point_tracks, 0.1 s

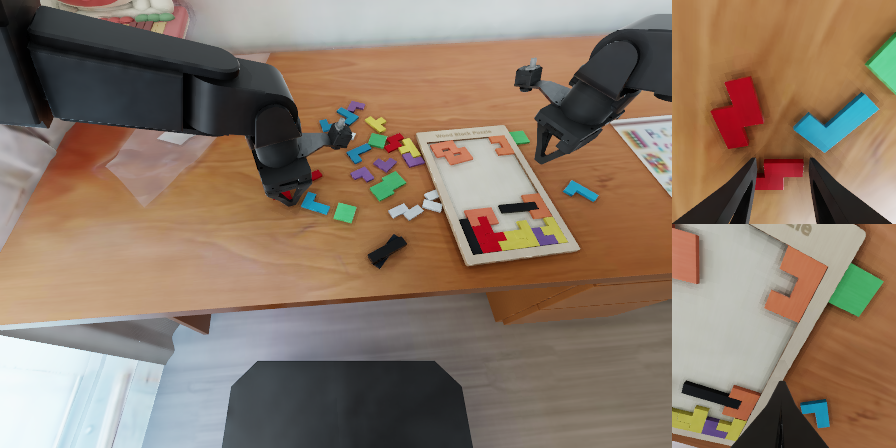R 333 -109 482, 0 50 87, 84 -46 27, 0. L -79 -54 488, 0 50 87, 35 81 -47, 40. Base. Camera 409, 0 -50 -87
0: (599.5, 90.7, 0.378)
1: (538.5, 159.2, 0.479)
2: (546.6, 154.2, 0.485)
10: (274.3, 135.0, 0.384)
11: (292.8, 205.1, 0.473)
12: (282.7, 177.1, 0.502)
base: (0.000, 0.000, 0.000)

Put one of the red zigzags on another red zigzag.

0: (599.5, 90.8, 0.378)
1: (538.5, 159.3, 0.479)
2: (546.6, 154.3, 0.485)
10: (274.3, 134.9, 0.384)
11: (291.0, 200.1, 0.478)
12: (284.4, 181.6, 0.497)
